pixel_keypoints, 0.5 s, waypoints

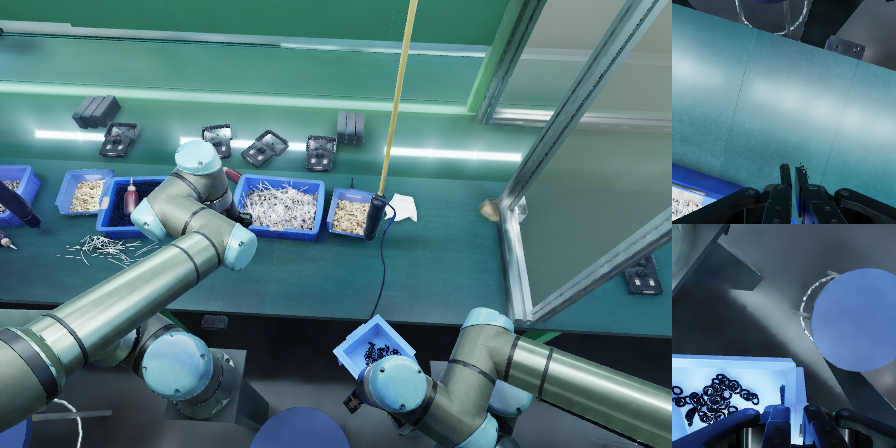R 63 348 842, -10 40 91, -77 55 -32, 7. L -263 36 994, -2 52 86, -98 18 -13, 6. Camera 1002, 1 -51 -86

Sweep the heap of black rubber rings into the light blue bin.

R560631477558643478549647486 L386483500389522499403520500
